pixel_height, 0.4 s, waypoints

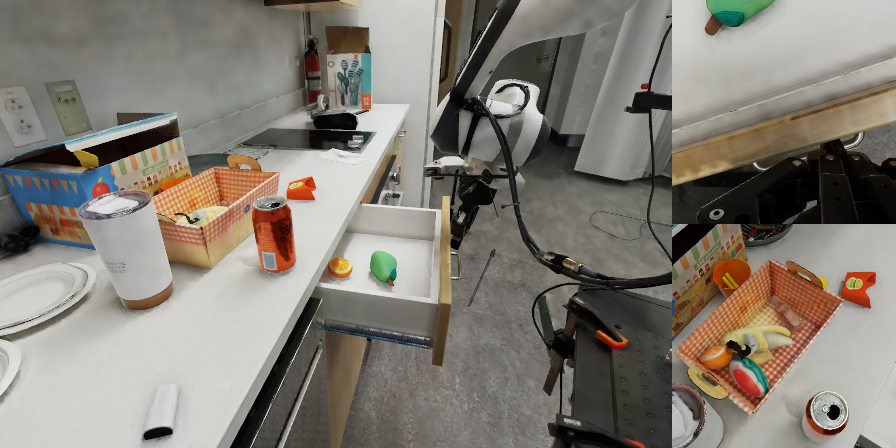R 258 418 674, -19 98 2, 56 9 82, 1. Camera 547, -2 47 88, 100 3 0

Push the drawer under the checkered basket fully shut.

R422238125512494520499
